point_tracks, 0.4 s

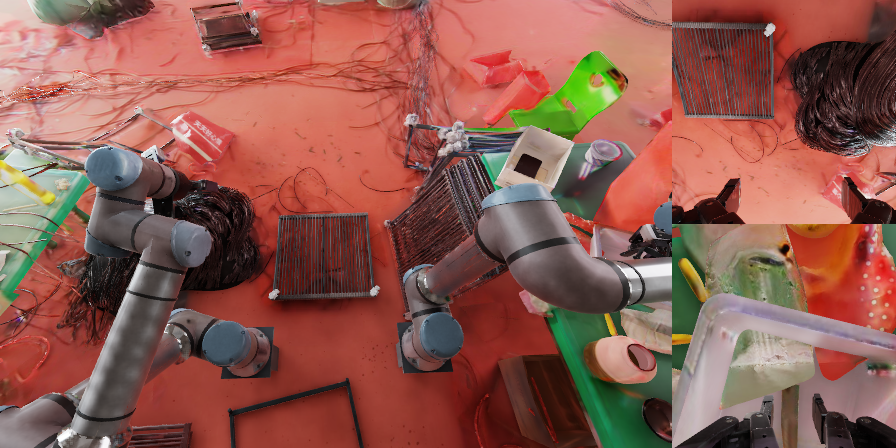R 856 107 836, 2 51 86, 12 -86 50, 38. L -385 -90 803, 1 2 100, -100 5 1, 88. Camera 1355, -3 -50 -86
0: (670.7, 242.0, 0.733)
1: (634.1, 270.0, 0.821)
2: (626.3, 251.7, 0.851)
10: (173.3, 185.2, 0.683)
11: (179.1, 192.7, 0.804)
12: (217.3, 190.7, 0.803)

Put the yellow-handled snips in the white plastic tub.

0: (683.6, 236.0, 0.704)
1: (644.6, 265.7, 0.793)
2: (636.0, 246.8, 0.822)
